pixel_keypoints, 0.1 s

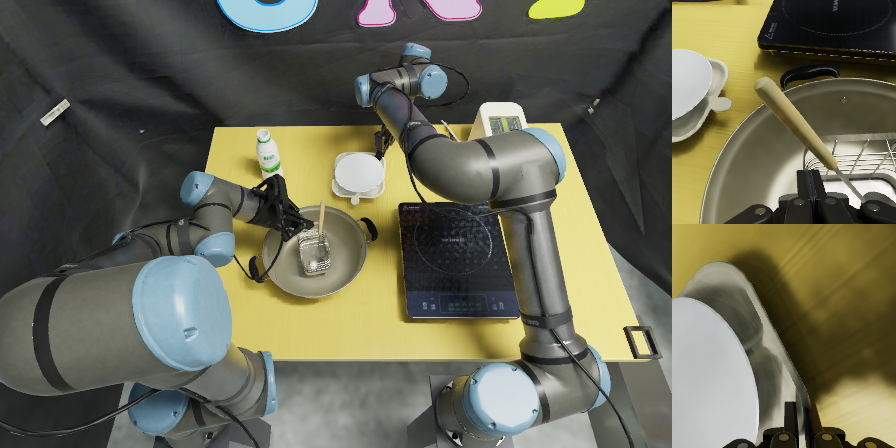R 135 -212 1254, -27 79 55, 55 -34 76, 8. L -71 2 1031, 71 24 66, 21 83 -52, 3. Camera 999, -2 -53 -85

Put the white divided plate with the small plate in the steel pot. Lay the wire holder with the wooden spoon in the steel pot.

R558336489542393492546391487 L432478488472501491470493487
